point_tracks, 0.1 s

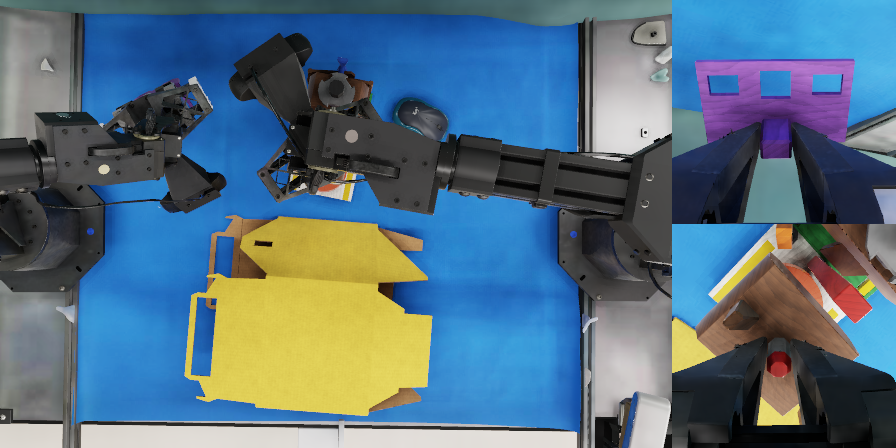R -22 -93 566, -7 -11 99, 82 -57 -1, 12. L -269 -183 636, -28 -51 81, -89 46 -2, 15. Camera 722, 0 -2 -100
0: (323.6, 149.3, 0.447)
1: (310.2, 161.7, 0.566)
2: (329.5, 148.3, 0.566)
10: (152.0, 128.6, 0.538)
11: (147.2, 107.8, 0.635)
12: (168.2, 97.3, 0.636)

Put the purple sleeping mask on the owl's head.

0: (327.3, 146.7, 0.438)
1: (314.5, 156.6, 0.557)
2: (326.9, 148.0, 0.557)
10: (151.7, 127.4, 0.535)
11: (152.3, 104.3, 0.633)
12: (164.2, 98.2, 0.633)
